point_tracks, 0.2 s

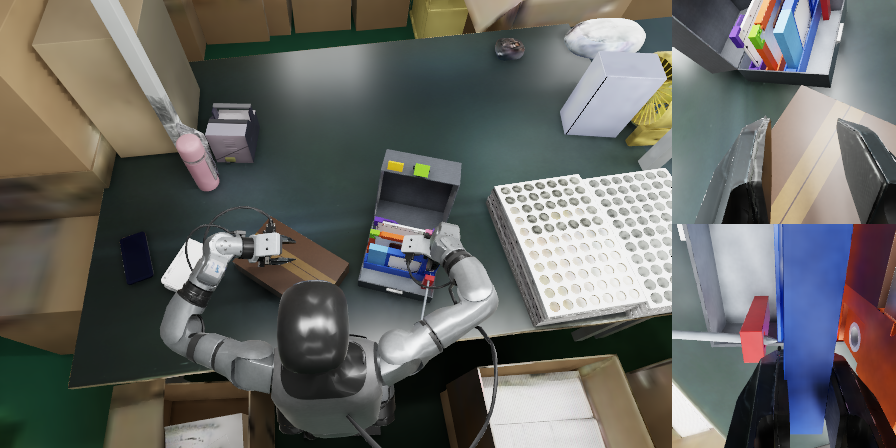R 255 107 1085, 1 45 89, 26 -86 43, 17. L -107 64 971, 83 8 55, 3 98 -19, 36. Camera 1120, -2 -47 -88
0: (441.1, 245.9, 0.978)
1: (430.1, 270.2, 1.077)
2: (432.2, 257.7, 1.093)
10: (243.6, 248.1, 0.904)
11: (291.6, 262.4, 0.965)
12: (291.4, 239.0, 0.976)

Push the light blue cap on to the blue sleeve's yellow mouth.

0: (441.1, 245.8, 0.978)
1: (430.6, 267.3, 1.081)
2: (431.8, 260.6, 1.090)
10: (243.6, 248.1, 0.904)
11: (291.5, 262.4, 0.965)
12: (291.3, 239.0, 0.976)
